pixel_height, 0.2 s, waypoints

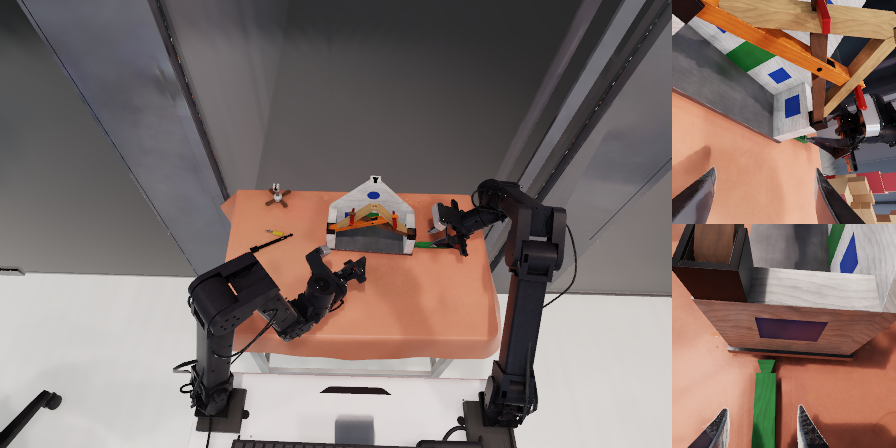R 277 949 604, -71 71 1, 1 0 100, 37. L 51 889 483, 55 30 78, 55 -83 -7, 59. Camera 991, 0 82 57, 100 0 0

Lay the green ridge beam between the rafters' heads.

R435238043499500501501 L356266102500501500502
